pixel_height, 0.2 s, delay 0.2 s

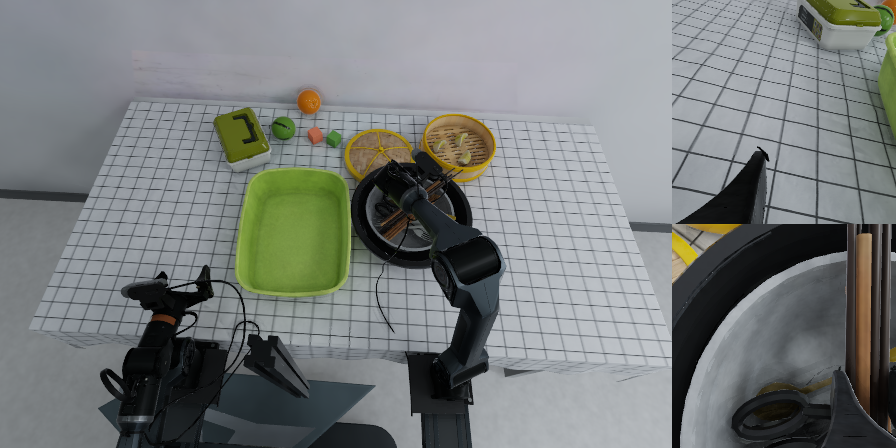R 218 807 509, 43 86 27, 56 -2 -83, 22. L -339 790 292, -1 37 93, 98 -19 9, 100. Camera 908, 1 88 47, 100 -1 0

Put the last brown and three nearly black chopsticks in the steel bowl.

R416199092500500499514 L184274118
